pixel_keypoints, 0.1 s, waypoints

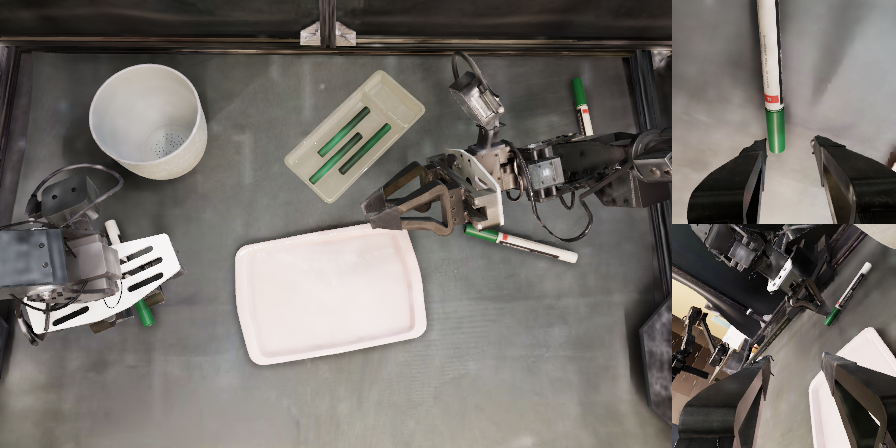R 42 -12 591, -97 25 -7, -16 -34 93, 32. L -225 91 660, 3 24 97, 90 -43 8, 31. Camera 703, 1 -25 -97

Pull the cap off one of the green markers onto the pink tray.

R649441500547495496535470503 L262600520322610516285633515
